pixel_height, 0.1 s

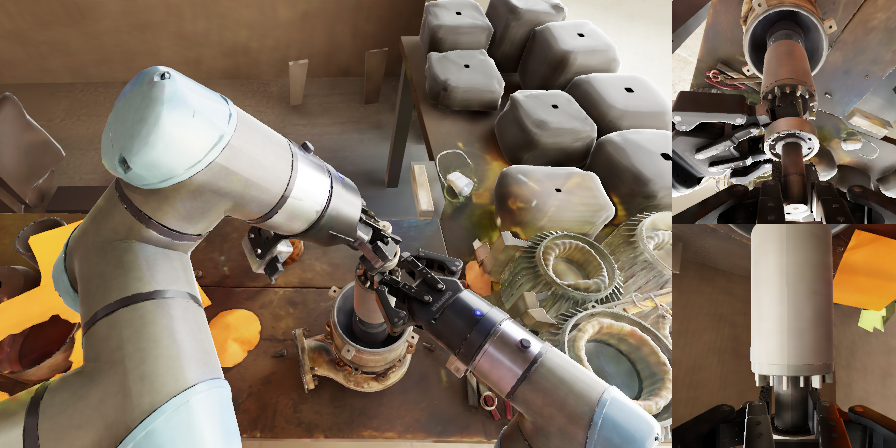R 63 450 273, -66 16 73, -74 -1 -67, 30. L 61 389 273, 56 78 28, -45 0 89, 21. Camera 815, 0 80 60, 100 0 0

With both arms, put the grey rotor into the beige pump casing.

R381261365502500499470 L385234428501500498480
